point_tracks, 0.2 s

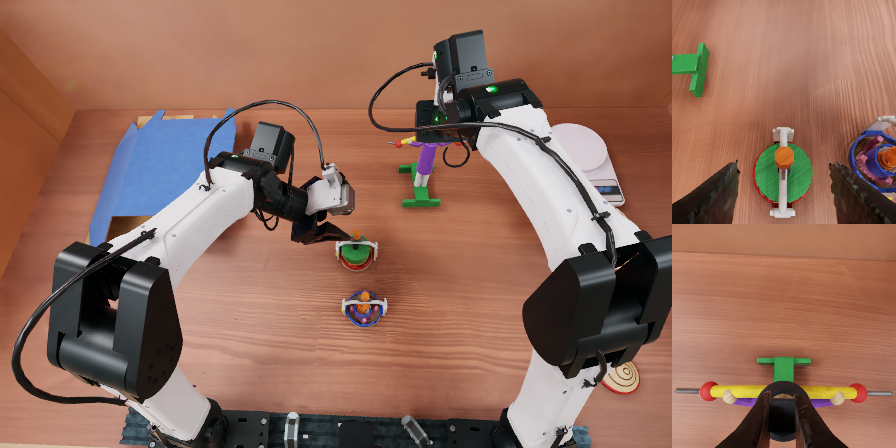R 184 -183 675, 3 -19 98, 100 -2 -4, 14. L 14 0 663, 79 30 53, -4 89 -45, 49. Camera 752, -4 -44 -90
0: (454.7, 118.9, 0.557)
1: (426.7, 125.0, 0.676)
2: (445.3, 124.4, 0.674)
10: (286.8, 201.7, 0.600)
11: (343.4, 241.5, 0.648)
12: (344.7, 207.4, 0.679)

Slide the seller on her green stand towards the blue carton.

0: (446.9, 116.2, 0.558)
1: (429.4, 117.5, 0.674)
2: (440.4, 118.2, 0.673)
10: (286.8, 201.7, 0.600)
11: (343.3, 241.7, 0.648)
12: (344.7, 207.2, 0.679)
